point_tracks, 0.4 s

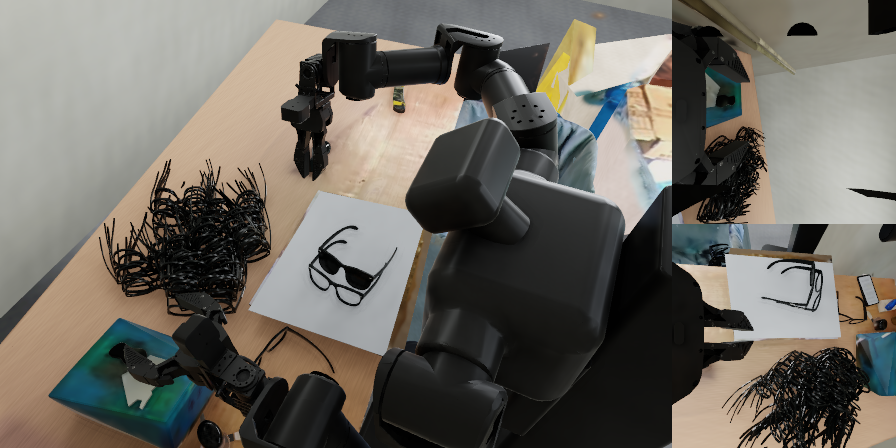R -61 -124 1192, -4 82 57, -91 -26 31, 21. L -316 164 834, -82 -24 52, 54 -63 56, 108. Camera 1008, 1 -64 -77
0: (311.5, 126.1, 1.123)
1: (318.4, 174.5, 1.185)
2: (303.3, 170.7, 1.198)
10: (196.6, 347.6, 0.772)
11: (176.1, 294.2, 0.870)
12: (119.0, 350.3, 0.799)

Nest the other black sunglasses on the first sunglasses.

0: (308.5, 107.2, 1.150)
1: (312.3, 157.0, 1.205)
2: (300.5, 151.2, 1.227)
